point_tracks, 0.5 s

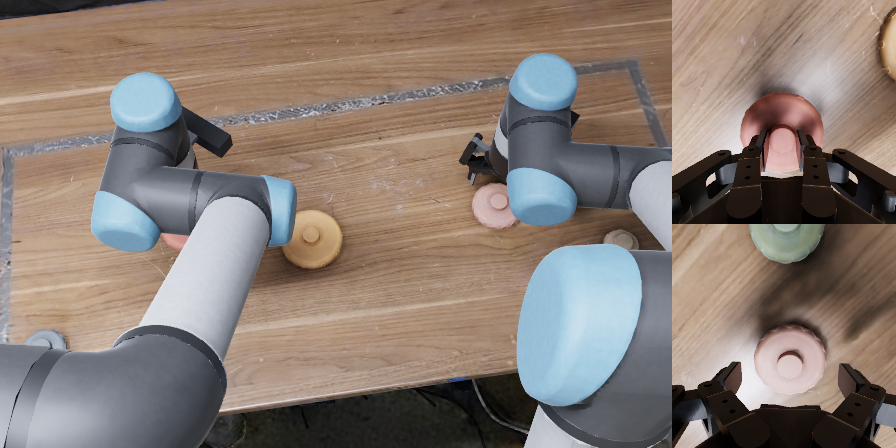R 248 -45 1240, 0 43 90, 83 51 -24, 85. L -217 -12 1199, 0 44 90, 83 50 -25, 25. Camera 1146, 0 -43 -90
0: (517.5, 153.4, 1.132)
1: (471.4, 176.7, 1.253)
2: (532.9, 211.9, 1.228)
10: (170.8, 174.6, 1.092)
11: (198.0, 223.5, 1.194)
12: (173.5, 207.8, 1.205)

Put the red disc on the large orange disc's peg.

10: (289.6, 167.2, 1.065)
11: (299.8, 213.2, 1.170)
12: (288.1, 206.1, 1.175)
